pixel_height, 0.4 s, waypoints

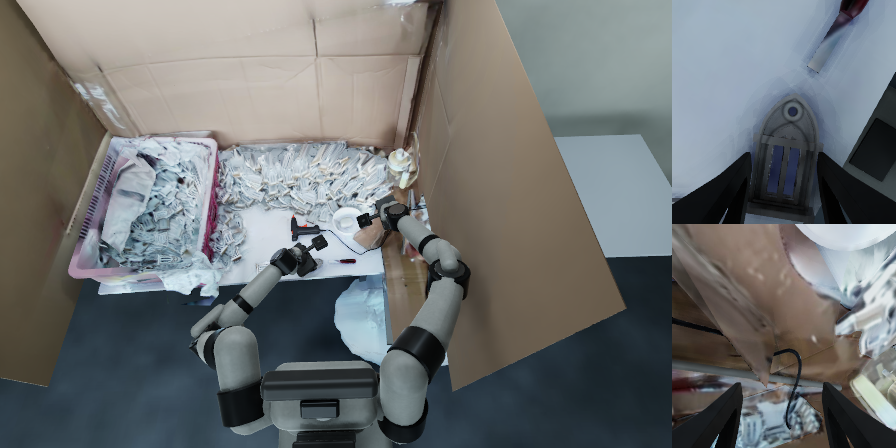R 160 1125 687, 6 94 35, -32 -31 89, 50. L -113 1202 544, 34 92 21, 53 0 -85, 42. Camera 1228, -2 86 51, 100 2 0

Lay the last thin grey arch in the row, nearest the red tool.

R388217103500500500501 L310264015502500501514
